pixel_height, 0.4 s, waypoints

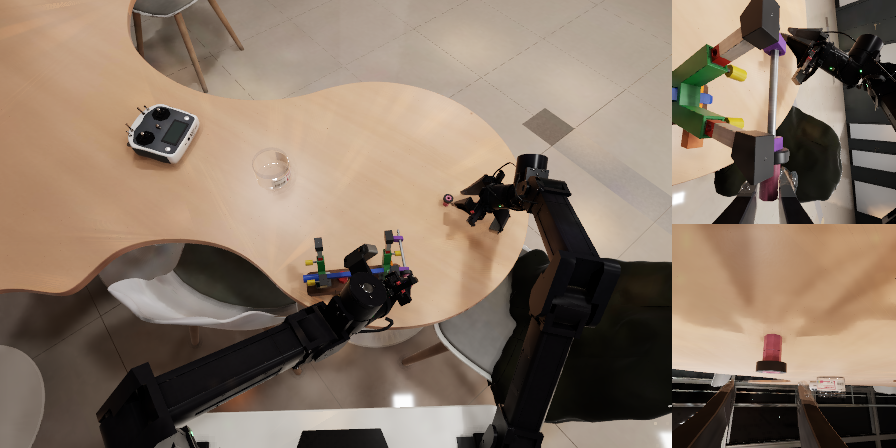R 314 822 518, -57 71 42, -60 -1 -80, 42. L 131 707 250, 68 50 53, 56 -83 6, 14. Camera 877, -1 88 48, 100 1 0

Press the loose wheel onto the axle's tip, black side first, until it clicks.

R449199029501502500501 L405283170500500500486
